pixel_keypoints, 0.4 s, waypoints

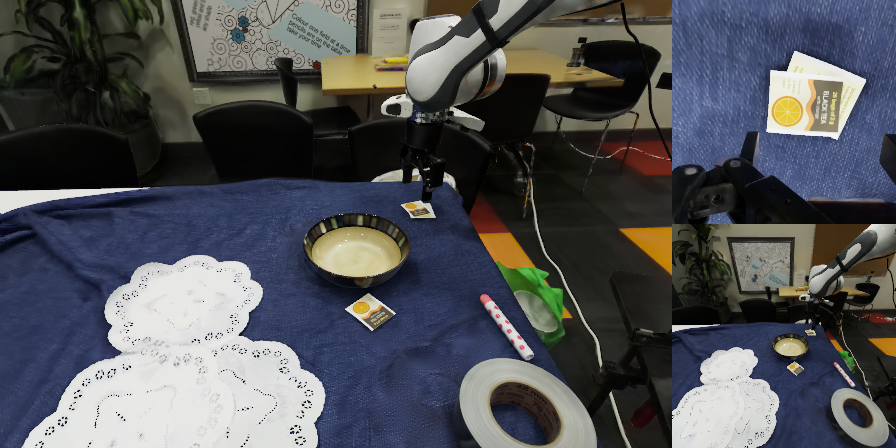R 183 -76 845, 1 83 56, 35 53 -77, 82. Camera 479, -2 -83 -56

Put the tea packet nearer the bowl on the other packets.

R567401292543473309584505310
